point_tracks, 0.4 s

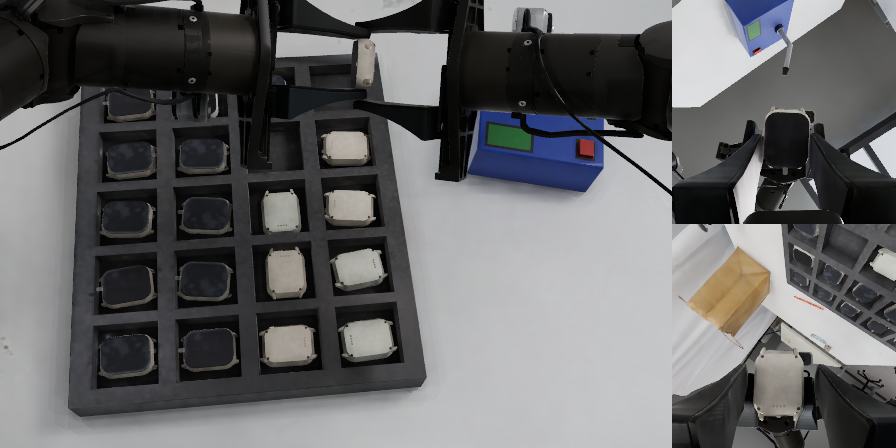R 30 -124 601, -89 -13 44, -5 98 20, 52. L 8 -124 590, 92 -2 39, 5 -99 -16, 38. Camera 724, 5 -41 -91
0: (527.1, 73.1, 0.548)
1: (376.4, 18.4, 0.593)
2: (371.3, 112.1, 0.608)
10: (190.8, 51.6, 0.543)
11: (348.0, 24.4, 0.586)
12: (344.2, 100.7, 0.595)

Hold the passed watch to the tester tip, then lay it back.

0: (526.7, 72.9, 0.552)
1: (378.7, 20.2, 0.600)
2: (373.0, 107.9, 0.613)
10: (190.8, 51.6, 0.543)
11: (347.7, 31.6, 0.587)
12: (344.6, 93.8, 0.594)
